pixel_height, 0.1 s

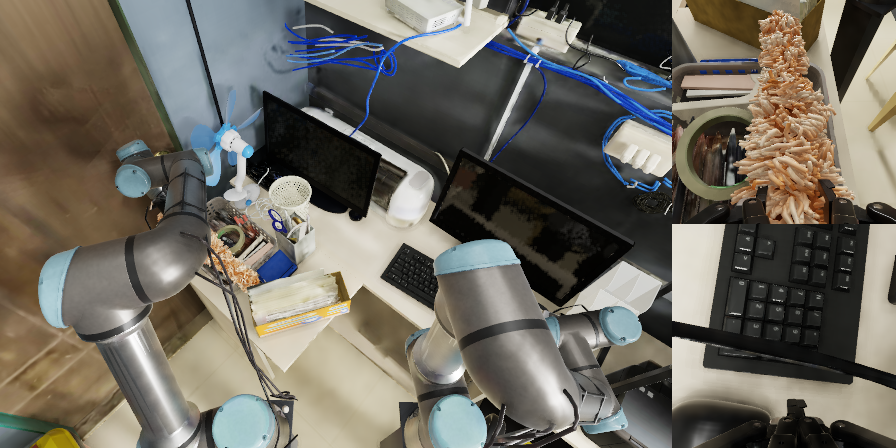R 603 1029 326, 5 98 21, 44 -21 87, 0. L -403 975 613, 38 87 -33, -66 0 -75, 43. Camera 1086, 2 82 57, 100 -2 0

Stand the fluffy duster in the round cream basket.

R546340058500500500500 L195234133501500501460
